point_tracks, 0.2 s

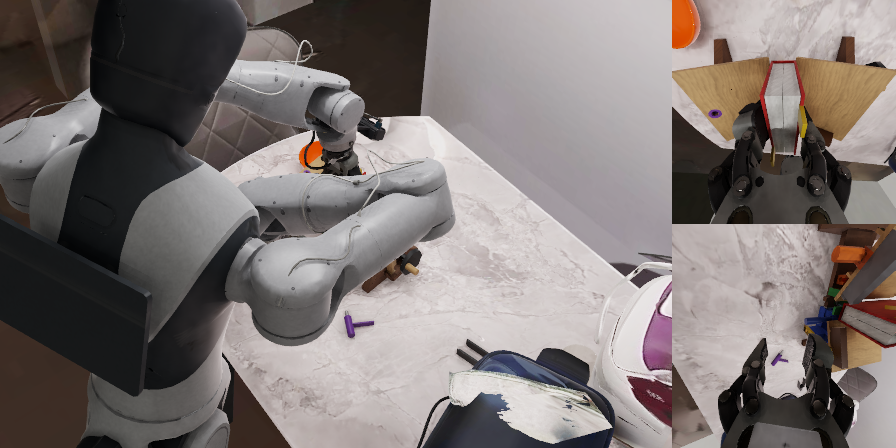R -99 59 1708, 17 35 92, 64 -75 17, 53. L 19 -76 1780, 10 61 79, 72 50 -48, 39. Camera 1398, 0 -69 -72
0: (273.4, 232.7, 1.598)
1: (276.0, 266.4, 1.702)
2: (299.0, 239.4, 1.714)
10: (339.7, 149.9, 1.685)
11: (355.2, 195.0, 1.765)
12: (335.1, 181.6, 1.794)

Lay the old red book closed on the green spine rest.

0: (273.4, 232.7, 1.598)
1: (275.9, 266.6, 1.702)
2: (299.2, 239.2, 1.714)
10: (339.7, 151.4, 1.688)
11: (348.4, 191.8, 1.778)
12: (341.6, 187.2, 1.787)
